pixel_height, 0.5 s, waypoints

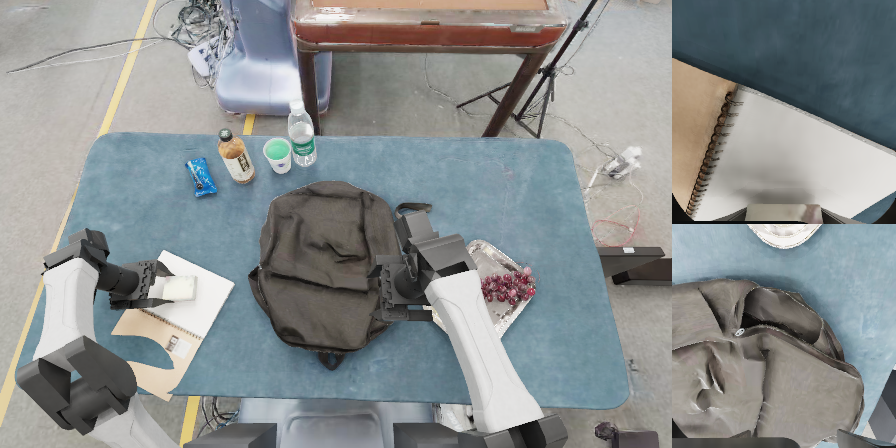R 65 724 154, -20 98 -2, 3 -2 -100, 74. L -408 857 196, 21 98 2, -3 -2 100, 55. Camera 885, -1 92 39, 100 1 0

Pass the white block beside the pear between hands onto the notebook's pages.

R372295161499501499499 L173292021496501501485
